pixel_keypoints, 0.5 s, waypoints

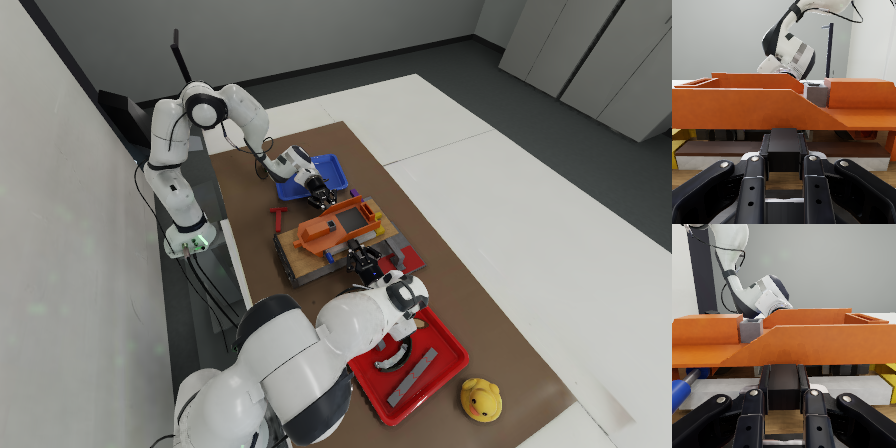R 63 75 987, -42 -73 54, 91 -33 26, 25. L -22 -58 1100, 43 71 -55, -90 34 -27, 25. Camera 951, 0 -61 -79

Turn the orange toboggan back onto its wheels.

R534572499509537496526526503 L483449499486482496503474502
